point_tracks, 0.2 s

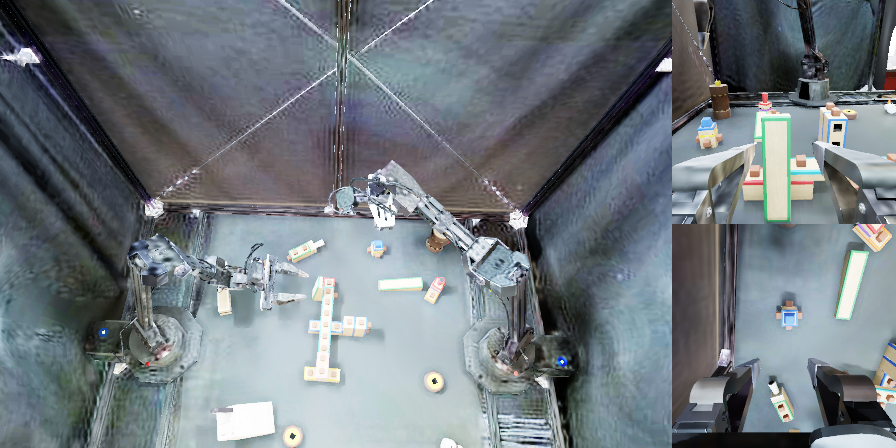R 117 -20 1156, -2 44 90, 10 89 -44, 47. L -90 170 1181, 100 8 -1, -8 90 -44, 50. Camera 1246, 2 -44 -90
0: (385.3, 194.1, 1.048)
1: (377.9, 205.6, 1.170)
2: (381.6, 227.7, 1.141)
10: (259.6, 282.1, 1.183)
11: (301.6, 298.2, 1.166)
12: (304.5, 273.7, 1.197)

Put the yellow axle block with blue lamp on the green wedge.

0: (384.6, 205.5, 1.100)
1: (377.5, 215.5, 1.222)
2: (381.1, 237.1, 1.192)
10: (260.5, 281.9, 1.186)
11: (302.4, 297.9, 1.168)
12: (305.3, 273.2, 1.200)
